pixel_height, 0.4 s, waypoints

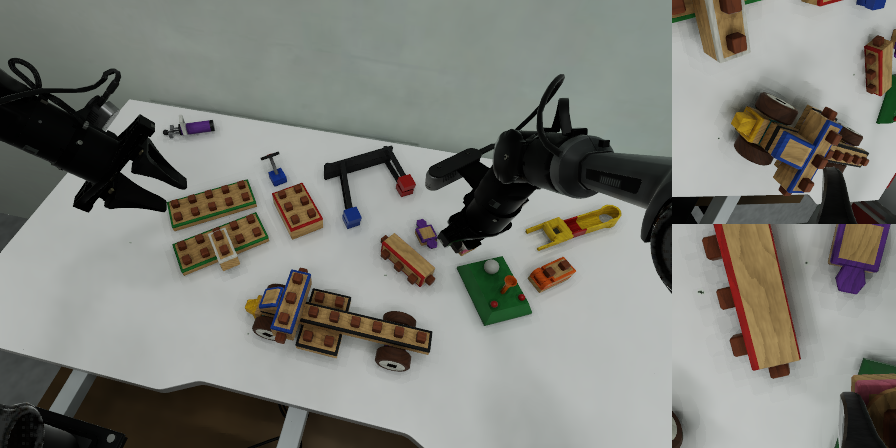R 200 539 350, -9 99 14, 87 1 50, 30. L -219 417 344, 64 76 6, 71 -62 33, 38. Camera 643, 0 82 57, 100 0 0

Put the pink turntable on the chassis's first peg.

R456259117502470500470 L167191226500500500499
